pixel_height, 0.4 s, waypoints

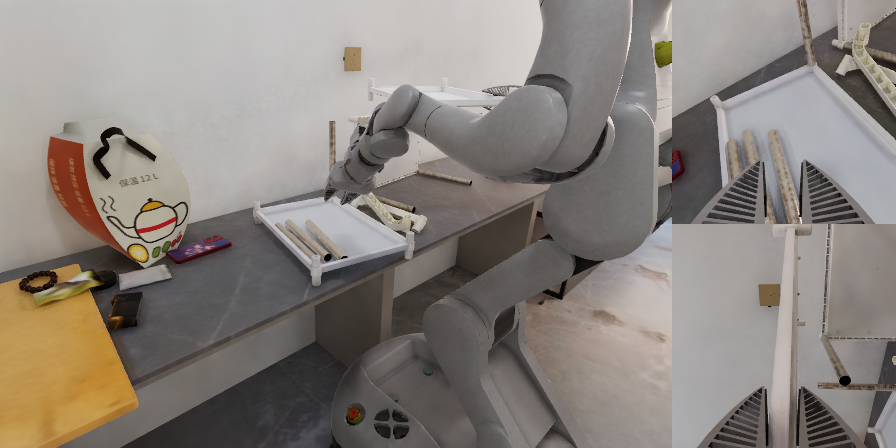R 443 114 1222, -85 -9 51, -7 100 4, 29. L -2 336 962, -30 64 70, 95 27 16, 34. Camera 503, 0 39 92, 100 0 0

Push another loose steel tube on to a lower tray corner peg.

R486098389500500500471 L339225118498466466499
